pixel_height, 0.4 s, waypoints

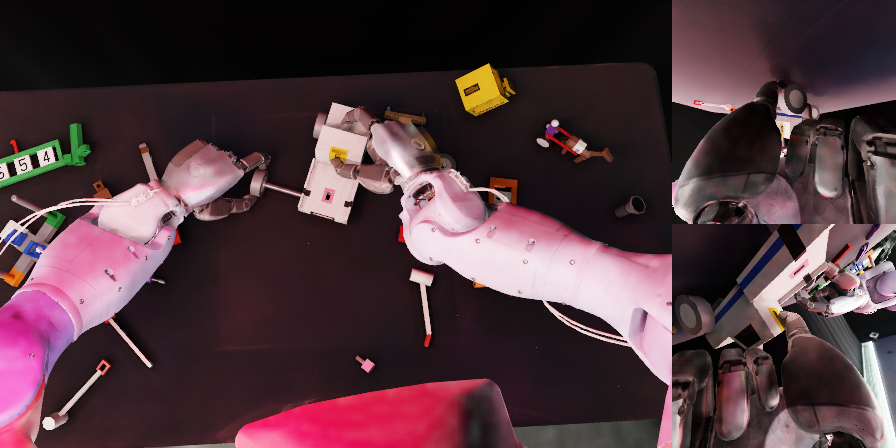R 13 864 303, -67 70 25, -28 8 -96, 45, tips -55 -62 201, -52 -118 202, -28 -75 101, -8 -76 93, 11 -84 84. L -134 920 262, 41 89 20, 32 -34 88, 41, tips -51 70 197, -50 123 196, -28 79 96, -7 80 91, 12 87 82. Camera 946, 0 98 20, 100 0 0

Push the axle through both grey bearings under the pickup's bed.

R344147081500500500455 L258183025500500500459t500500500i500500500m500500500
